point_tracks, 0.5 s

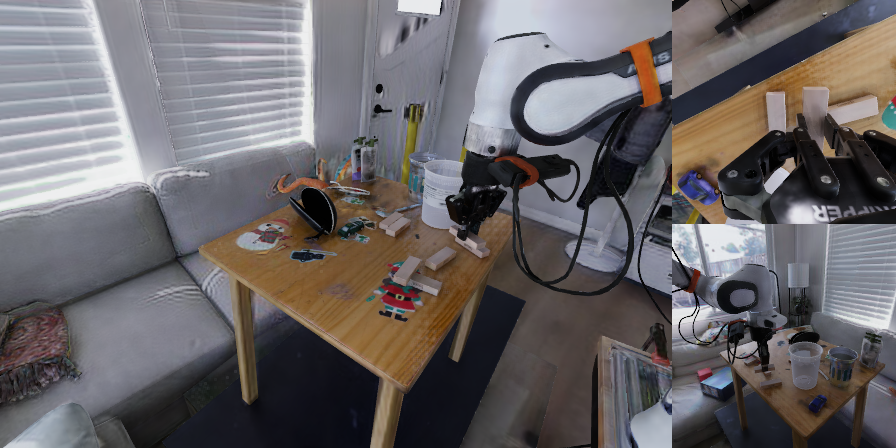R 268 16 668, -2 87 50, -91 20 -38, 25. Camera 404, 2 -86 -50
0: (482.2, 176.5, 0.608)
1: (476.2, 229.9, 0.676)
2: (459.6, 234.4, 0.660)

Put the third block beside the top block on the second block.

0: (472.7, 183.1, 0.576)
1: (463.5, 240.4, 0.638)
2: (453.5, 240.8, 0.636)
